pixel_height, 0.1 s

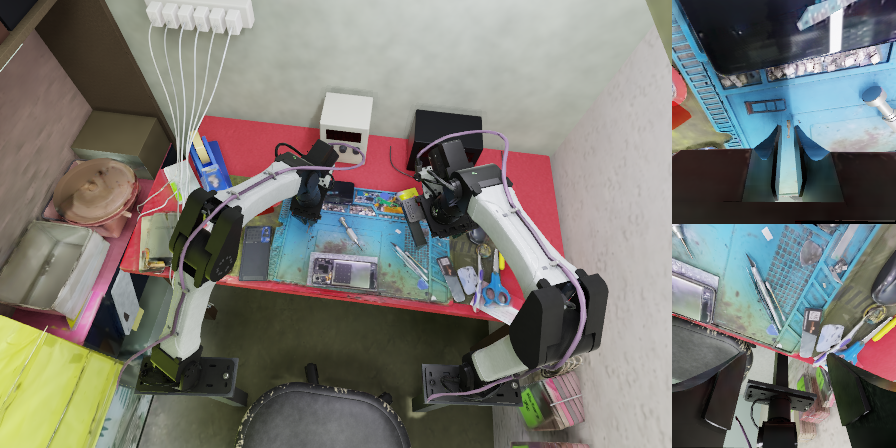R 230 776 394, -8 97 24, 95 0 31, 86. L -58 893 502, 8 97 25, 95 0 -31, 13. Camera 919, 1 88 48, 100 -1 0

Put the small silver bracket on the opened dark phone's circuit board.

R435238143500500500501 L309224013497500501499
